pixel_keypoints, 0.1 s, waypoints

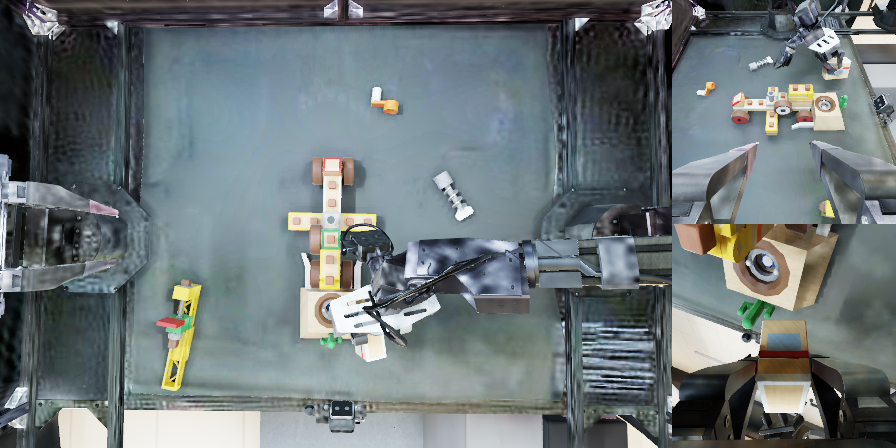R 49 165 554, -20 55 81, 94 -11 32, 31. L -249 14 390, 81 4 58, -2 100 -5, 43. Camera 700, -2 -4 -100

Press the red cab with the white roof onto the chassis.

R535573335481632349494628343 L134516513279567518282475518
